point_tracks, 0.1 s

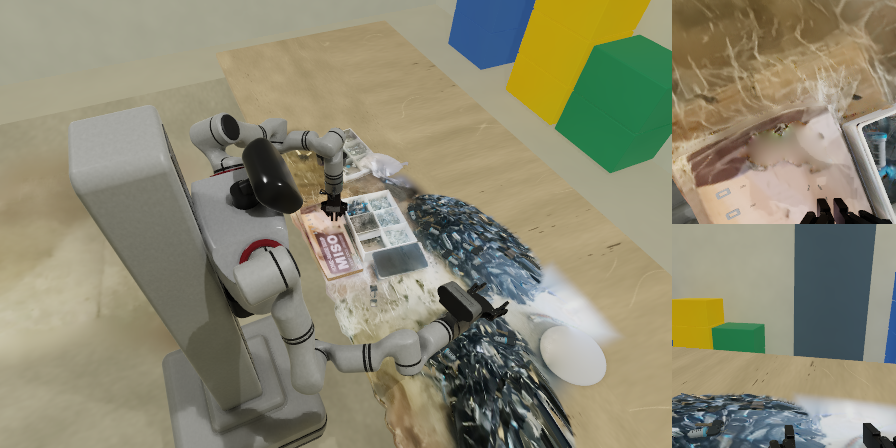R 400 185 1064, 77 -29 58, 61 60 -52, 63. L -6 -22 1431, 0 65 76, 100 4 -4, 8. Camera 1105, 0 -65 -76
0: (465.1, 315.8, 0.995)
1: (479.9, 285.5, 1.086)
2: (506.1, 307.7, 1.043)
10: (334.0, 192.7, 1.340)
11: (338.3, 217.8, 1.430)
12: (330.3, 217.4, 1.431)

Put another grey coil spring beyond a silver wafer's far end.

10: (333.7, 194.5, 1.346)
11: (337.8, 219.3, 1.436)
12: (330.2, 219.0, 1.437)
